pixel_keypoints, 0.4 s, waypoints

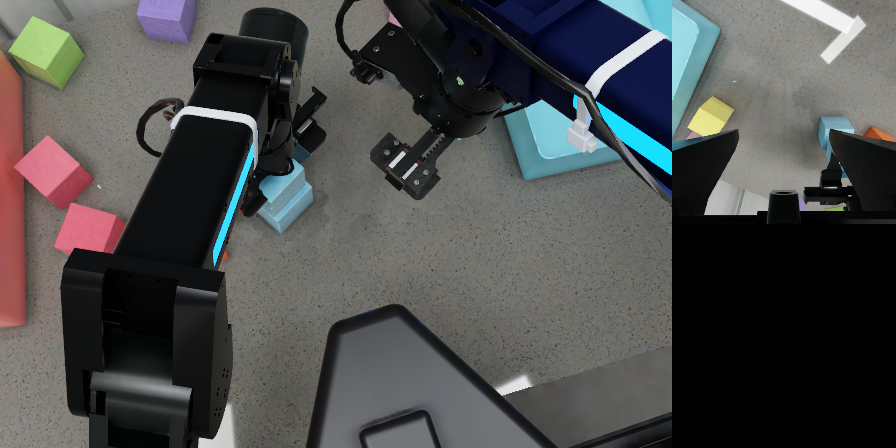R 99 -82 696, -7 19 98, -67 72 -19, 83. L -70 -50 803, -1 27 96, -66 72 -21, 48. Camera 860, 0 -26 -96

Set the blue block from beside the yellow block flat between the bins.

R634306499638317500566432499 L434379517435449520449427509
